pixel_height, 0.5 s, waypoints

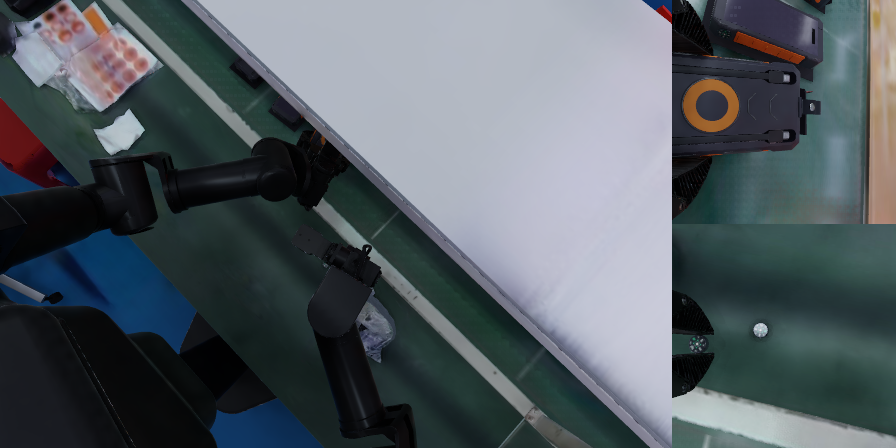R 19 883 17, -4 100 0, 52 2 86, 16. L -29 893 342, 8 76 65, 87 26 -41, 85. Camera 944, 0 99 14, 100 0 0

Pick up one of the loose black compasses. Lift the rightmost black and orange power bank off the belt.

R346263119503512512494 L329143079544534535458
